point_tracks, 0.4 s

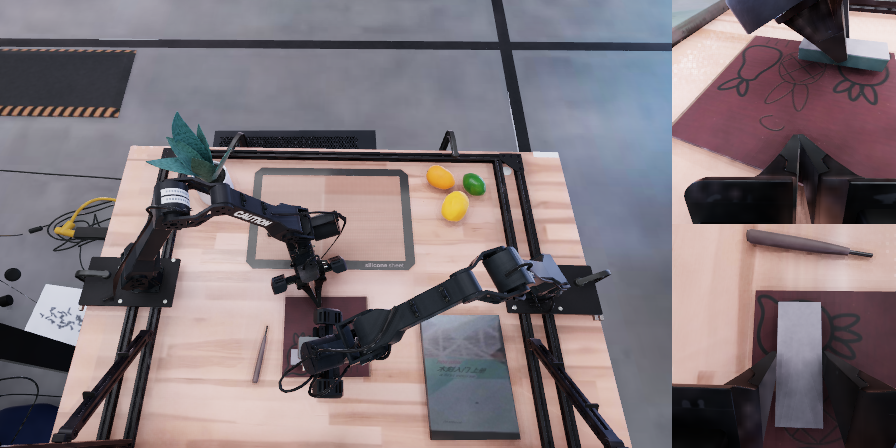R -51 294 933, -50 37 78, -1 -90 43, 33. L -43 188 1001, 29 94 16, -94 31 -12, 0. Camera 1001, 1 -43 -90
0: (340.9, 348.9, 0.839)
1: (312.9, 369.1, 0.921)
2: (313.3, 344.2, 0.944)
10: (302.6, 255.9, 0.981)
11: (313.8, 304.3, 1.000)
12: (321.8, 301.5, 1.002)

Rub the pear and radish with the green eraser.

0: (341.6, 349.0, 0.843)
1: (312.9, 361.3, 0.931)
2: (313.1, 352.0, 0.940)
10: (301.8, 256.7, 0.987)
11: (312.8, 304.8, 1.006)
12: (320.7, 302.0, 1.009)
